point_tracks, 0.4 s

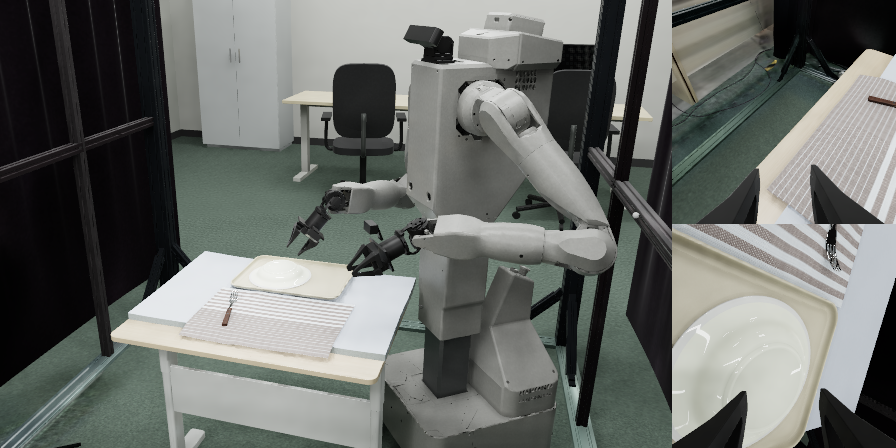R -136 80 2040, -63 77 13, -77 -59 -25, 45. L 46 122 1644, -87 47 -17, -36 -34 87, 31. Camera 906, 0 -94 -34
0: (317.3, 220.2, 2.024)
1: (302.3, 253.9, 2.048)
2: (286.9, 242.6, 2.032)
10: (392.0, 248.5, 1.665)
11: (349.8, 266.1, 1.667)
12: (357.2, 273.8, 1.622)

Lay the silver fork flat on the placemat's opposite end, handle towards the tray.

0: (298.3, 224.3, 1.961)
1: (288.9, 260.5, 1.992)
2: (270.8, 251.2, 1.978)
10: (392.0, 248.4, 1.665)
11: (349.8, 265.9, 1.667)
12: (357.2, 273.8, 1.622)
